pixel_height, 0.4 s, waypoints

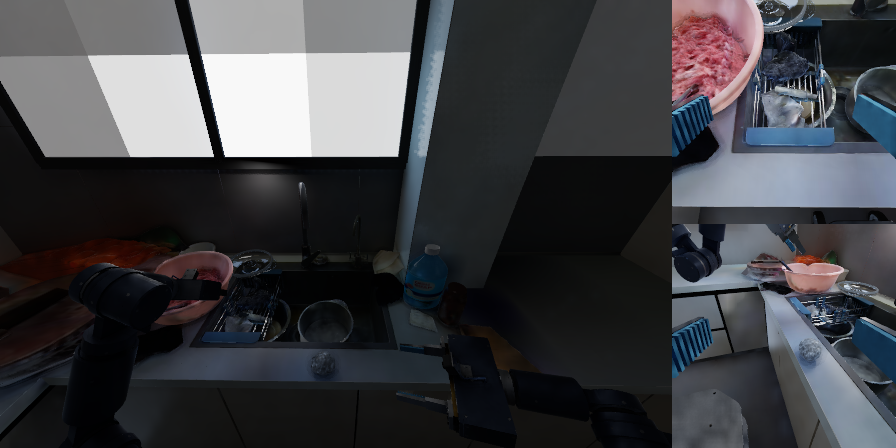R 136 476 264, -93 22 29, 30 0 96, 92. L -365 469 471, 0 74 68, 100 1 0, 92. Base. Head 0 28. Camera 690, 0 47 88, 100 1 0

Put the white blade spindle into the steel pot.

R405370214499501499499 L206293221500500500500 B518490500
